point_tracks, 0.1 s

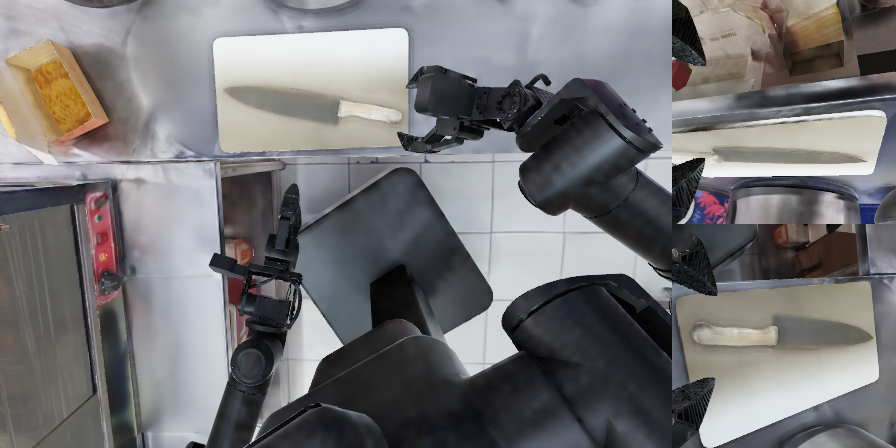R 118 -200 704, -50 -24 83, 16 -97 -18, 75. L -78 -71 833, 19 -90 39, 4 -38 -92, 82. Camera 868, -6 17 -98
0: (453.3, 111.0, 0.605)
1: (397.4, 138.1, 0.713)
2: (407.7, 83.0, 0.696)
10: (285.0, 242.9, 0.787)
11: (297.7, 178.2, 0.786)
12: (299.7, 200.8, 0.880)

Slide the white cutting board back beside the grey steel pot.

0: (457.2, 112.6, 0.603)
1: (400.6, 139.7, 0.711)
2: (411.2, 84.4, 0.694)
10: (285.0, 242.9, 0.787)
11: (297.7, 178.3, 0.787)
12: (299.6, 200.6, 0.880)
